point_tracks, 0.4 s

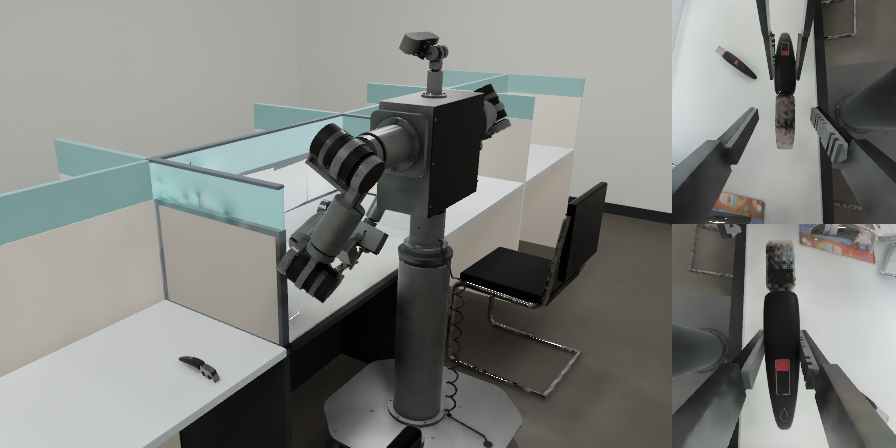R 40 135 1980, -47 88 0, -78 -42 46, 24. L 9 125 1914, 15 56 81, 81 41 -43, 45. Camera 906, 0 -94 -34
0: (364.9, 232.6, 1.980)
1: (353.3, 267.2, 1.970)
2: (342.9, 261.3, 1.990)
10: (333.4, 242.6, 1.817)
11: (347.1, 267.0, 1.900)
12: (330.8, 258.1, 1.928)

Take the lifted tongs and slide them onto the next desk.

0: (364.4, 230.3, 1.971)
1: (351.4, 264.3, 1.963)
2: (343.5, 259.8, 1.979)
10: (333.4, 242.6, 1.817)
11: (347.2, 267.0, 1.900)
12: (330.8, 258.1, 1.928)
